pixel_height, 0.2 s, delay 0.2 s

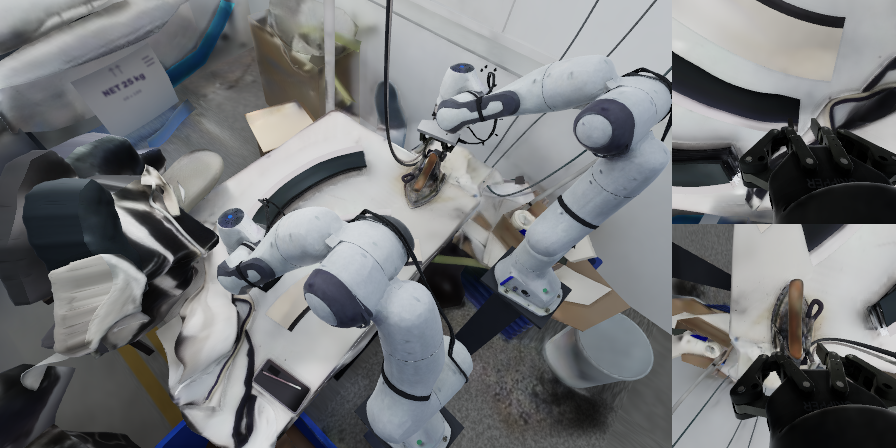R 360 949 962, -1 100 0, -86 -1 51, 59. L -264 1067 506, 0 100 0, -48 0 -88, 35. Camera 1139, 0 83 56, 100 0 0

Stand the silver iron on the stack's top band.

R434151191500499499499 L256278072500500500499
